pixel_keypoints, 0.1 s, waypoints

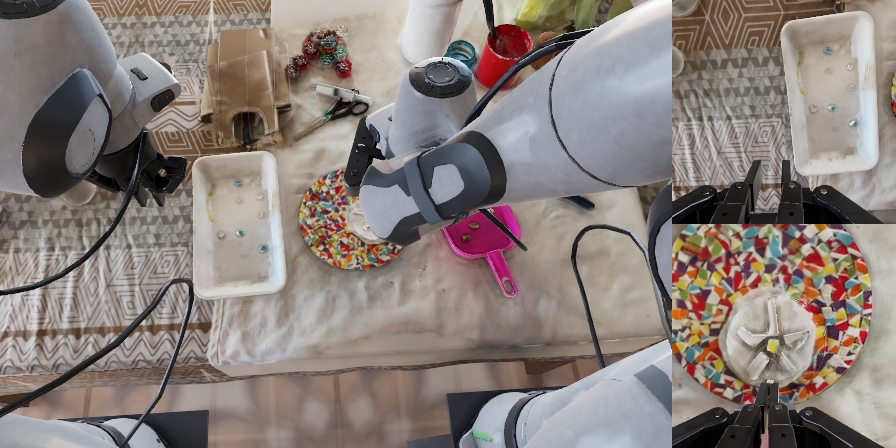R 109 -19 893, -2 41 91, 25 -88 40, 5. L -258 -39 731, -3 41 91, 100 0 3, 21. Camera 863, 2 -41 -91

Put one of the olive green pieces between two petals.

R571435512559492512562477509 L287389500333458500300458500
